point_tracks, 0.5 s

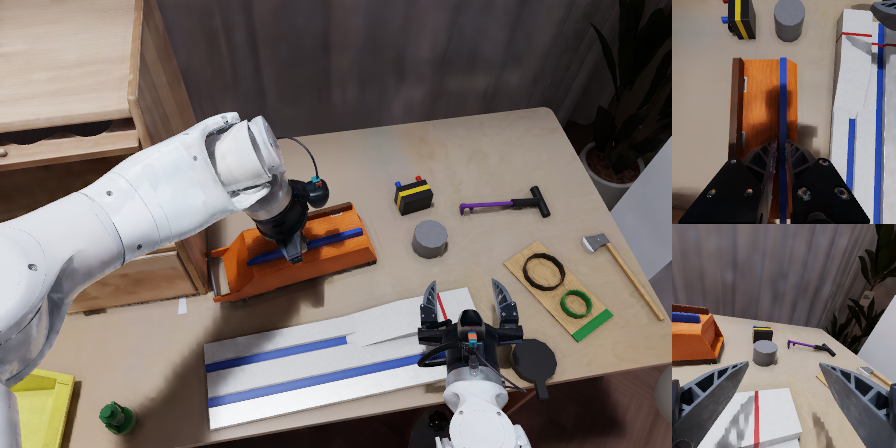R 204 105 791, 7 -69 72, 98 -8 -17, 86. L -61 36 828, 24 46 85, 30 80 -52, 8. Camera 817, 0 -55 -84
0: (474.3, 357.2, 0.705)
1: (430.5, 292.1, 0.800)
2: (499.3, 288.1, 0.782)
10: (274.0, 210.4, 0.726)
11: (301.6, 252.7, 0.820)
12: (297.1, 238.8, 0.835)

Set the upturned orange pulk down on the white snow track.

0: (475.0, 358.2, 0.697)
1: (439.4, 294.4, 0.791)
2: (481.4, 288.9, 0.780)
10: (273.3, 204.1, 0.712)
11: (300.8, 245.7, 0.809)
12: (297.6, 235.7, 0.819)
